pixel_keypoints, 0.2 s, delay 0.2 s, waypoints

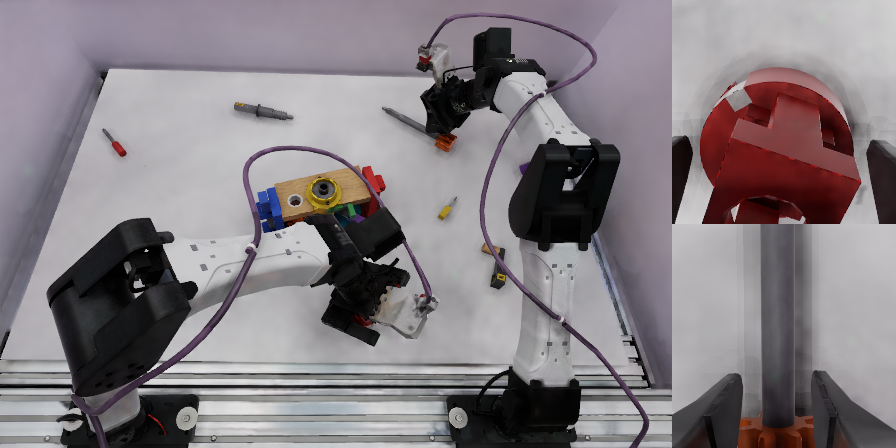R 218 -229 857, -49 -6 87, 63 -72 30, 30. L 47 154 686, 40 62 67, -50 76 -41, 78. Camera 704, 3 -46 -89

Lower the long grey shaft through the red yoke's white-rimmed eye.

R640333499592358501603339498 L499575501520644516531612486
